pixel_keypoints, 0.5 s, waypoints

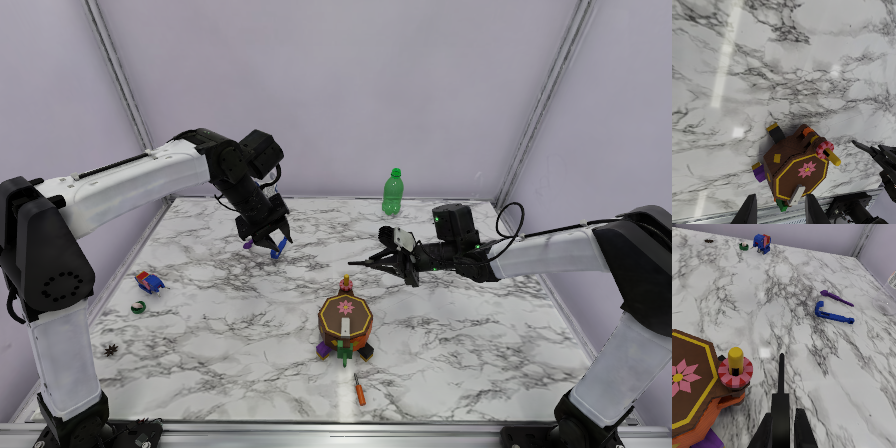R 87 87 710, -90 15 41, 14 -78 61, 9. L -112 37 672, 37 64 67, 85 -52 2, 31. Camera 659, 1 -77 -64

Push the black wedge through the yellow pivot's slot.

R607570524551587488551576485 L448470534487522518468549488
